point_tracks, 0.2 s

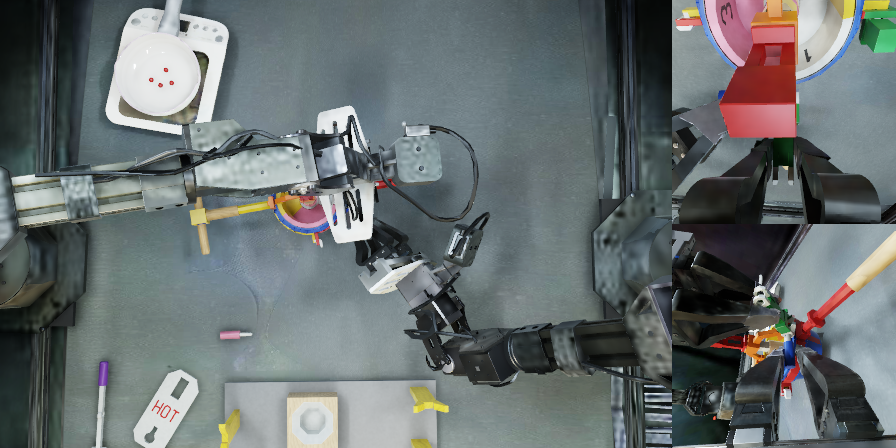R 26 -11 764, -53 -80 29, 48 -1 88, 10. L 37 -53 737, 36 2 93, -14 -99 8, 13. Camera 849, 0 -7 -100
0: (406.6, 290.4, 0.730)
1: (350.5, 216.0, 0.751)
2: (360.6, 216.1, 0.777)
10: (330.5, 172.8, 0.624)
11: (362.6, 170.3, 0.738)
12: (366.2, 195.5, 0.735)

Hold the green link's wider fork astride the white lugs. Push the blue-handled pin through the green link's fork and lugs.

0: (404.4, 287.0, 0.731)
1: (350.6, 212.5, 0.756)
2: (357.3, 212.7, 0.774)
10: (331.8, 175.5, 0.624)
11: (364.2, 177.6, 0.737)
12: (366.4, 193.1, 0.735)
